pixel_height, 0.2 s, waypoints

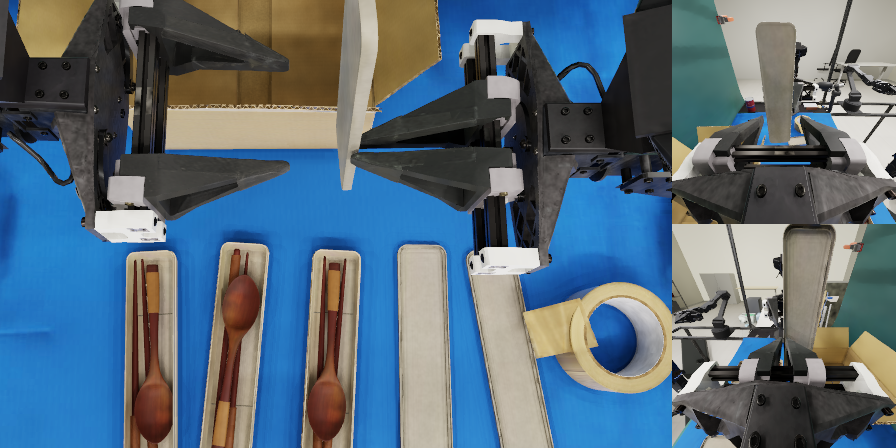R 29 359 124, -100 1 -1, -1 -1 100, 2. L -33 347 144, 100 5 1, 1 1 -100, 60. Camera 681, 2 98 21, 100 -2 0

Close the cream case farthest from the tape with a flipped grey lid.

R371154321500499500498 L280099346501499495501
